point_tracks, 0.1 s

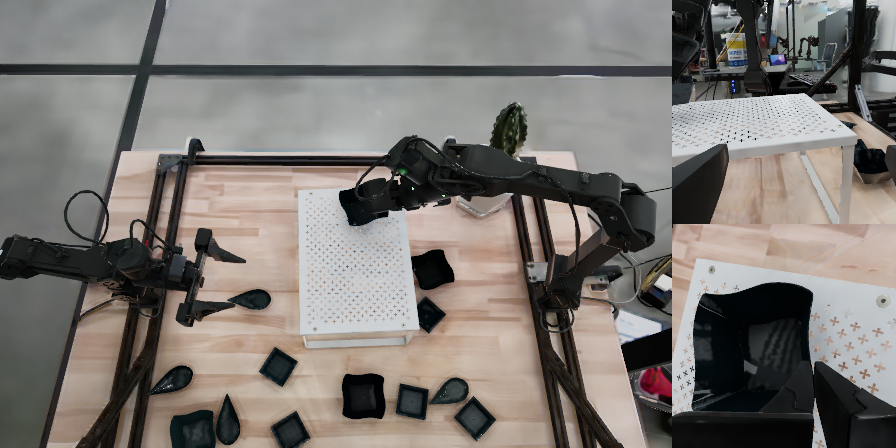R 102 -47 934, -48 13 87, 86 -10 49, 1. L -192 113 876, 99 12 -6, -13 91 -40, 80. Camera 1040, 0 -43 -90
0: (424.8, 189.3, 0.830)
1: (382.2, 201.2, 0.929)
2: (390.6, 200.4, 0.939)
10: (173.9, 275.4, 0.884)
11: (229.2, 309.0, 0.856)
12: (240.7, 258.6, 0.896)

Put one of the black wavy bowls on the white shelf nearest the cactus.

0: (423.6, 188.6, 0.831)
1: (381.8, 200.1, 0.931)
2: (389.9, 199.5, 0.940)
10: (173.9, 275.4, 0.884)
11: (229.2, 309.0, 0.857)
12: (240.7, 258.6, 0.896)
